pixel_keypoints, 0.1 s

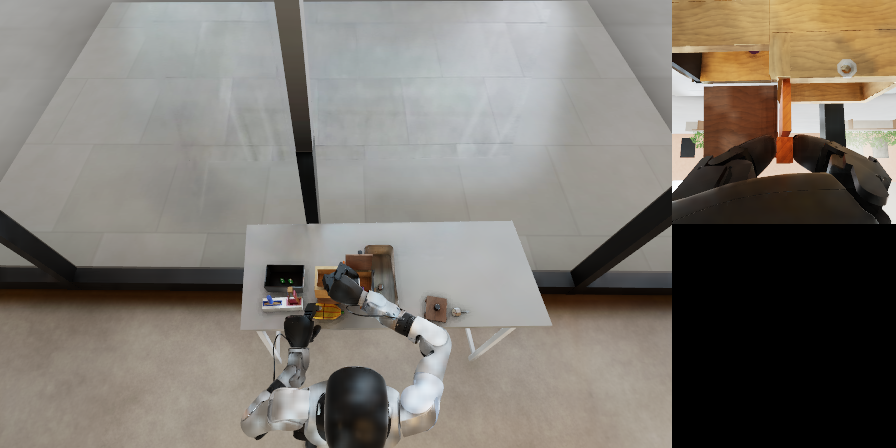R 19 141 1125, 5 -49 87, -100 -4 4, 10, tips -18 91 121, -16 109 113, -53 60 56. L -56 291 1174, 42 -15 90, 3 -98 -18, 49, tips 5 53 129, 5 111 133, 42 40 59. Camera 1204, -1 -53 -85

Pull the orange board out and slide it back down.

R504607504509573508502573508t500500500i500500500 L463663500482622499482657501t500501500i500499500m500500500
